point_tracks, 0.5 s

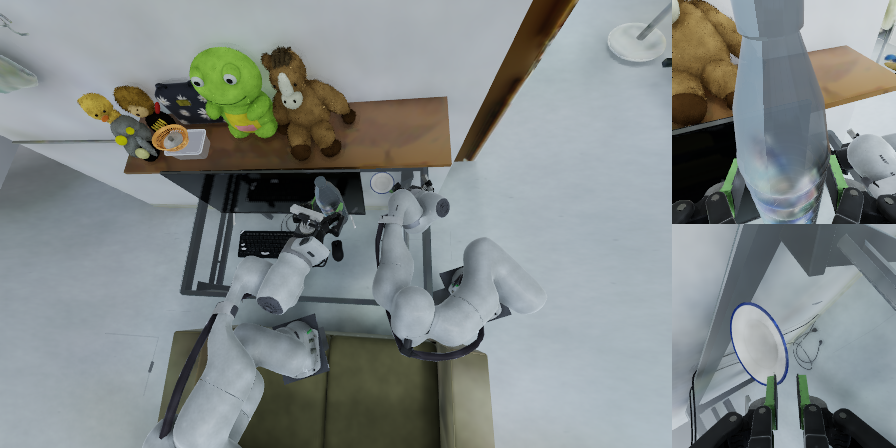R 270 -145 1301, -31 -26 91, 57 72 40, 20. L -21 -66 834, 39 -75 53, 92 30 -24, 72. Camera 1332, -15 -29 -94
0: (408.4, 197.3, 1.191)
1: (392.2, 189.4, 1.293)
2: (396.4, 196.0, 1.309)
10: (311.4, 233.0, 0.770)
11: (343.3, 206.4, 0.823)
12: (314.8, 197.6, 0.845)

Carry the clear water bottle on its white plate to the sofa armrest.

0: (406.7, 196.3, 1.215)
1: (390.8, 188.8, 1.316)
2: (395.0, 195.2, 1.332)
10: (311.3, 233.0, 0.770)
11: (337.1, 204.5, 0.828)
12: (320.6, 199.4, 0.841)
